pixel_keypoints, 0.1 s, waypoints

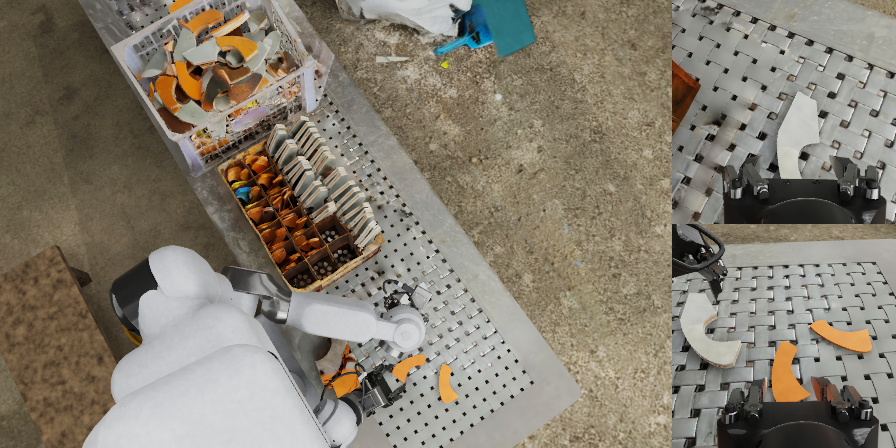R 167 394 1369, 58 -13 81, 51 83 -23, 49. L 192 226 1408, 17 1 99, 85 51 -15, 75. Camera 1482, 0 -27 -96

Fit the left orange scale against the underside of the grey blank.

R539749503556707502568738504 L569636504585638504556612503
